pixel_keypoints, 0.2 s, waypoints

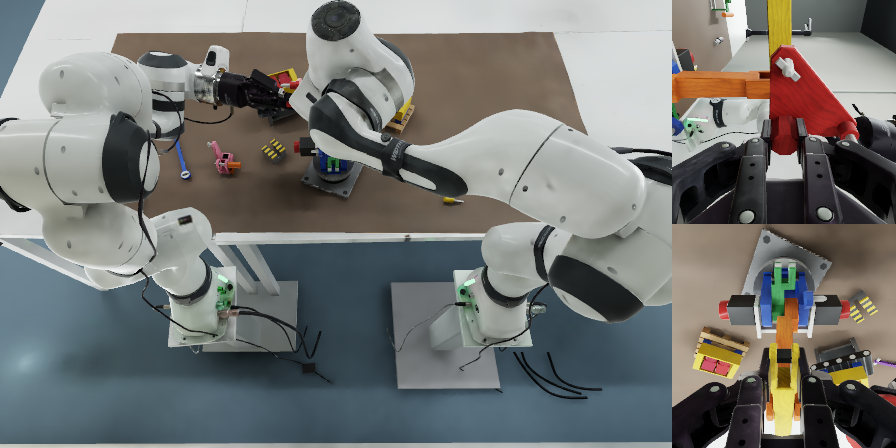R -5 -228 863, -1 14 99, -100 2 -1, 22. L -104 -284 889, 97 23 -11, 0 -42 -91, 23. Camera 982, -2 -42 -91

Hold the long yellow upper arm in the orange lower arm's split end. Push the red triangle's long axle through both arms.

R498313496502349496494349496 L407304500454313512455323489
